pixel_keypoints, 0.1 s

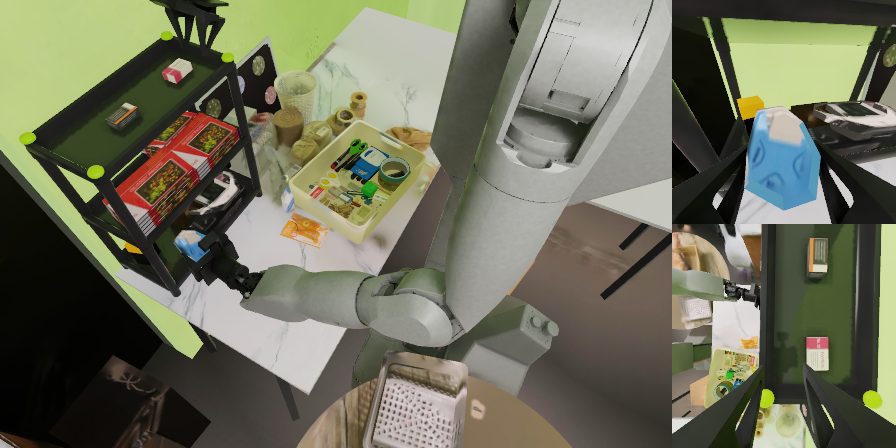R -282 -356 867, -20 83 52, -89 -37 25, 45. L -345 55 1071, -78 -45 43, 62 -64 45, 71. Camera 1022, 0 -58 -82

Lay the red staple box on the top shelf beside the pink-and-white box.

R381148507391252501362238503 L383559508364508506339539511
